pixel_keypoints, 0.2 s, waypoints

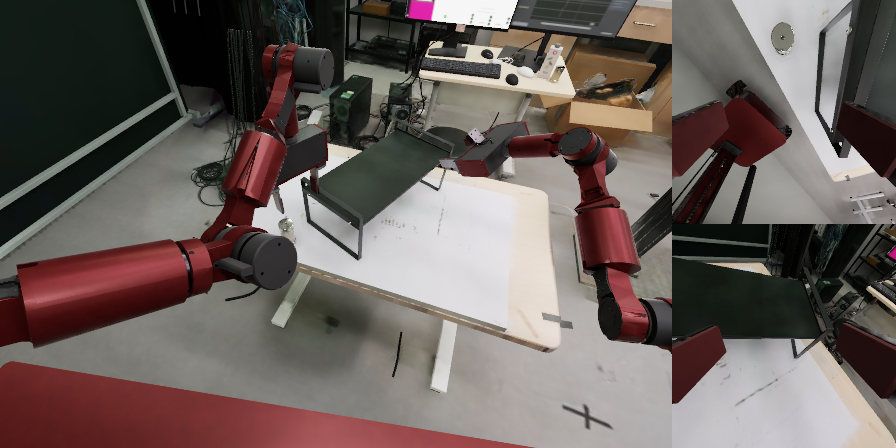R 320 -190 844, -43 -15 89, 74 -63 25, 92. L -88 -62 734, 4 71 71, 76 -48 44, 91. Base. Head 8 48. Camera 737, 0 -67 -74

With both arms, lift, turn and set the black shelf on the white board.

R660389500606410500634375500 L455392499481444500442475501 B517488506 E500499
